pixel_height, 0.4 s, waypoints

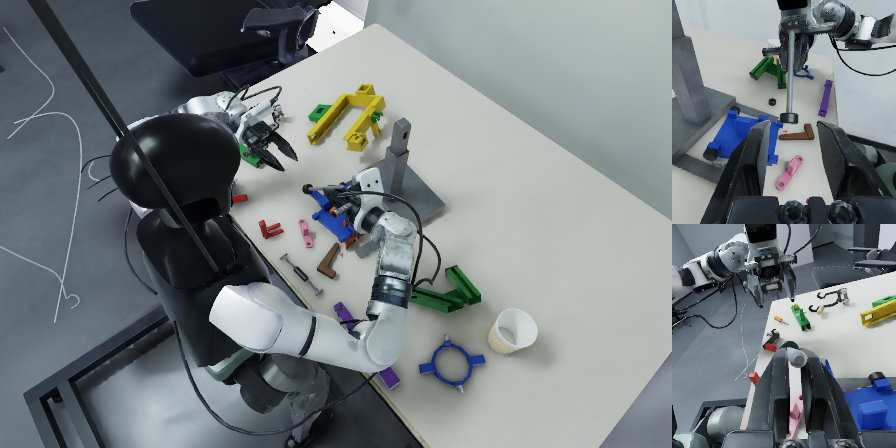R -11 644 470, -69 15 71, 71 28 64, 6. L -97 638 538, 75 23 -63, -61 -13 -78, 34. Camera 824, 0 85 52, 100 0 0

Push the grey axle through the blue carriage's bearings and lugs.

R355184226512524488494 L320166196531507466502
